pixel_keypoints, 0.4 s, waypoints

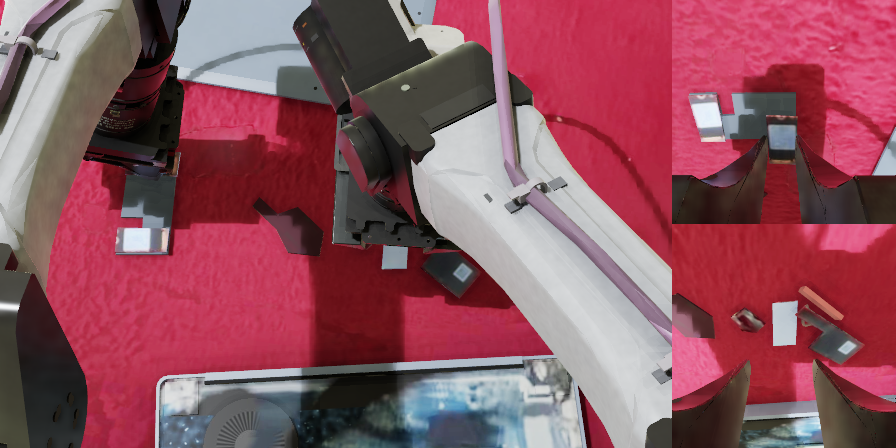R 46 7 695, 3 9 100, 100 7 -4, 46. L -156 -54 735, -33 32 89, 5 -93 35, 20. Camera 702, -2 -35 -94

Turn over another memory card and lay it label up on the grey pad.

R563491517519513514596520513 L338305506309377500305423506
